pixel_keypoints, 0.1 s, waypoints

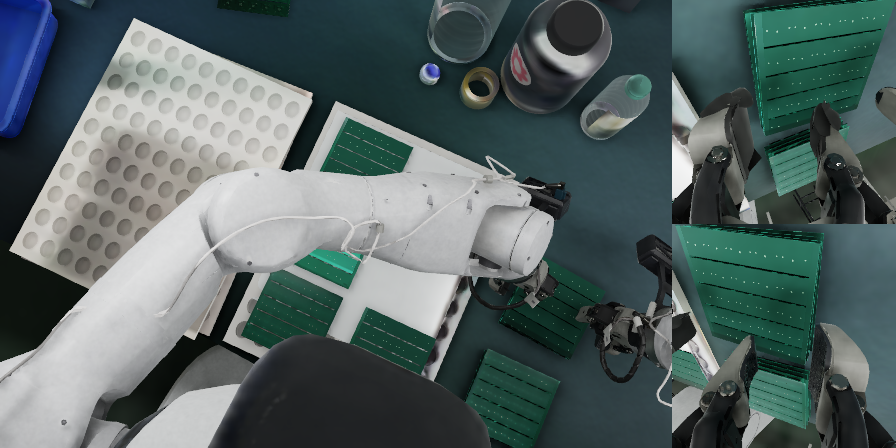R 363 138 1182, -32 -4 95, 81 50 30, 37. L 272 87 1190, 33 32 89, 82 38 -44, 38. Camera 1255, 0 -15 -99

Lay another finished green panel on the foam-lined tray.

R808666514738633513765658512 L679558514707604513674581511
